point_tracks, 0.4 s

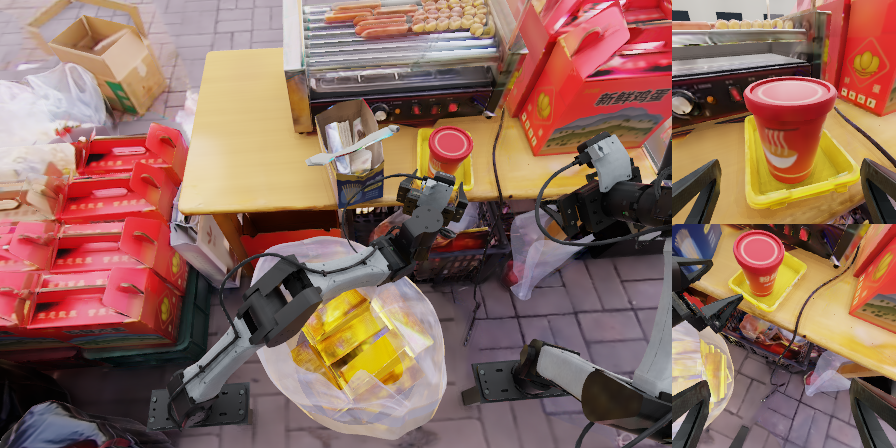R 402 -55 676, -24 -21 95, 88 -47 12, 97. L 224 -95 871, 36 -80 48, 93 31 -19, 98. Camera 816, -2 -48 -88
0: (636.9, 203.2, 0.562)
1: (541.9, 208.0, 0.669)
2: (597.0, 176.6, 0.683)
10: (423.3, 224.7, 0.814)
11: (463.5, 188.9, 0.860)
12: (411.3, 173.6, 0.882)

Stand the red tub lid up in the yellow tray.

0: (637.0, 203.1, 0.562)
1: (541.8, 208.0, 0.669)
2: (597.1, 176.6, 0.683)
10: (423.2, 225.2, 0.817)
11: (463.1, 190.2, 0.865)
12: (411.2, 174.6, 0.886)
